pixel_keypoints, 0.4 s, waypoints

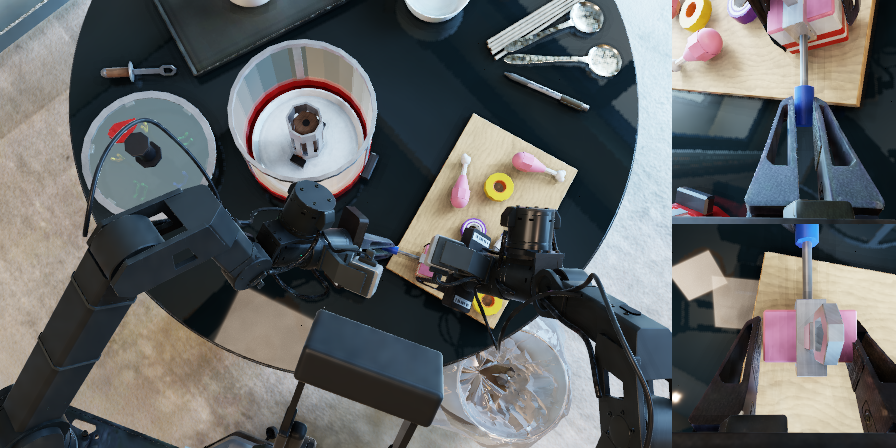R 142 59 932, -64 -10 76, 33 -93 15, 46. L 75 38 925, 84 4 54, -28 89 37, 11. Camera 960, 0 -16 -99

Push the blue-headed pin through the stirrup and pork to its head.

R658576500588576502596539498 L488538498553548496557531501
